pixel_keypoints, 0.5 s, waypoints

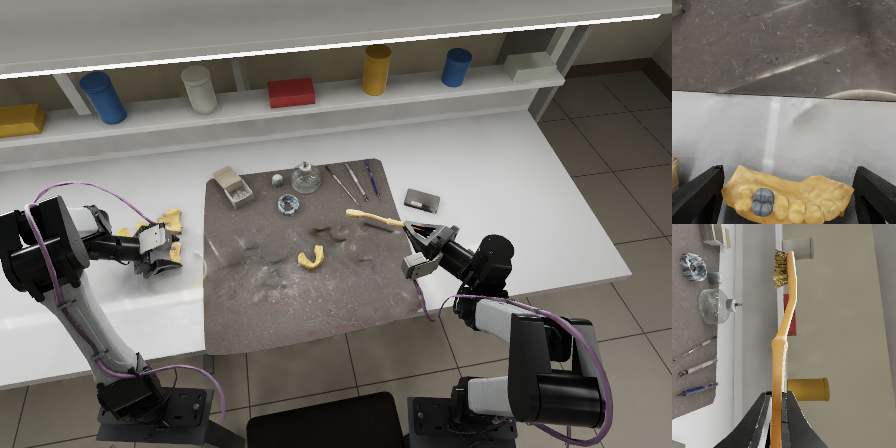R 154 7 845, -73 -55 40, 3 -61 -79, 5. L -404 71 1016, 72 12 69, 26 87 -43, 68. Camera 924, 2 -54 -84

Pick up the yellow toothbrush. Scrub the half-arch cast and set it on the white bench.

R622556500572510497574501503 L292545500344567503343543490
